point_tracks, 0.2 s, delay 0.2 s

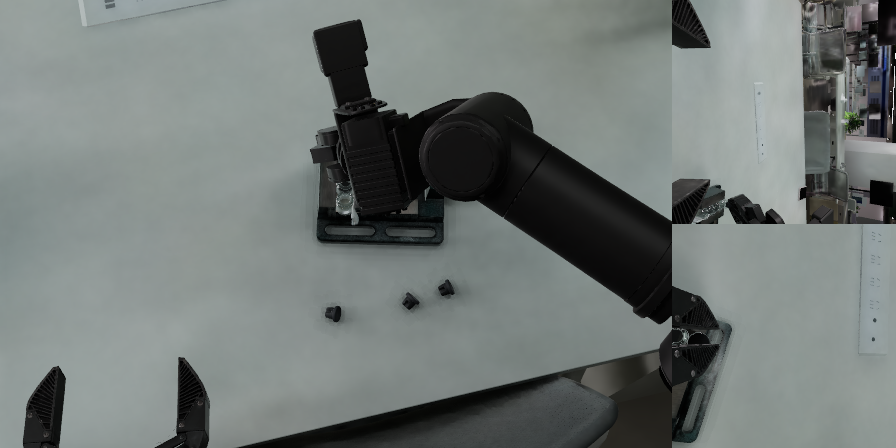R 12 -100 1106, -14 -16 98, 96 -26 9, 15. L -194 114 879, -6 -84 54, 100 -7 1, 108. Camera 1095, 0 -32 -95
0: (364.3, 144.9, 0.989)
1: (332.2, 140.4, 1.104)
2: (361.4, 132.8, 1.108)
10: (114.9, 479.0, 0.814)
11: (193.0, 344.6, 0.879)
12: (52.6, 354.8, 0.878)

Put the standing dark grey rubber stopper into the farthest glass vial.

0: (363.7, 148.1, 0.996)
1: (338.3, 141.5, 1.113)
2: (355.0, 137.1, 1.114)
